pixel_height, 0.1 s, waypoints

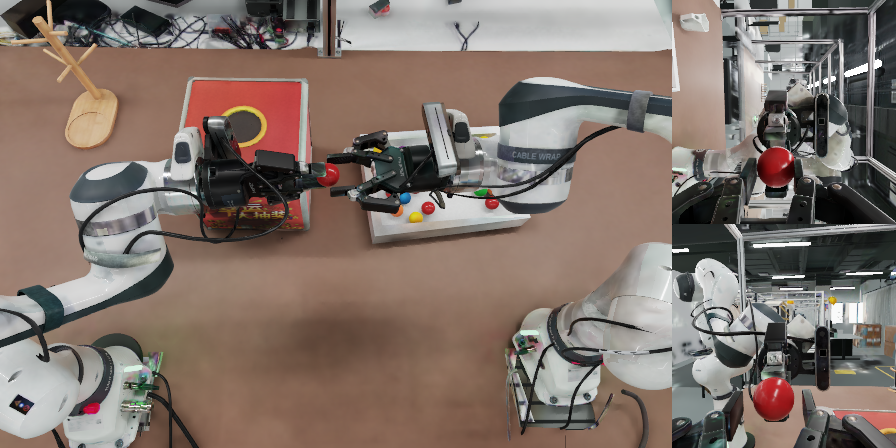R 8 553 314, -99 0 -10, -10 0 99, 52. L -18 551 310, 99 -1 10, -1 -100 0, 34. Camera 1027, 2 92 38, 100 -2 0

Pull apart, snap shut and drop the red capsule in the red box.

R337175476500500501499 L319177476499500500466
